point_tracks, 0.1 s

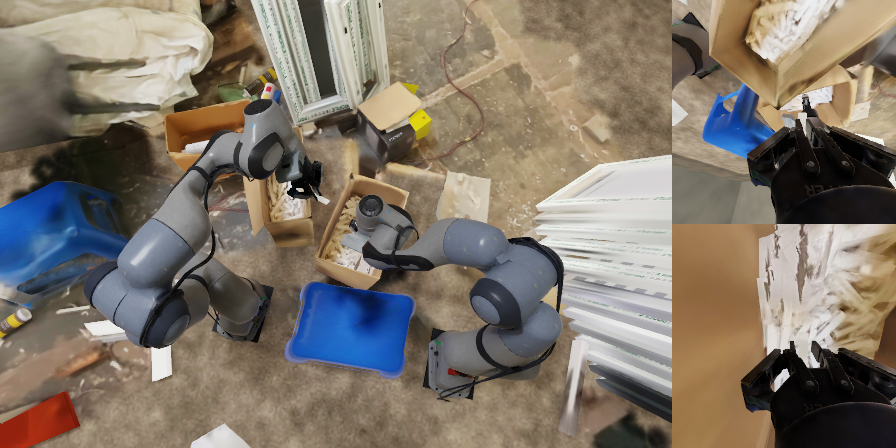R 116 45 1402, 5 28 96, -91 -38 16, 35. L -59 -85 1131, 34 52 78, 63 -75 23, 14. Camera 1444, 0 -28 -96
0: (368.8, 227.3, 1.288)
1: (374.7, 239.2, 1.398)
2: (360.8, 233.5, 1.407)
10: (299.1, 169.2, 1.037)
11: (319.6, 190.8, 1.135)
12: (312.2, 199.3, 1.127)

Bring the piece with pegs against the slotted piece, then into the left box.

0: (368.9, 227.6, 1.290)
1: (370.4, 237.8, 1.403)
2: (365.3, 235.7, 1.407)
10: (299.2, 169.2, 1.037)
11: (318.2, 192.5, 1.134)
12: (313.8, 197.5, 1.129)
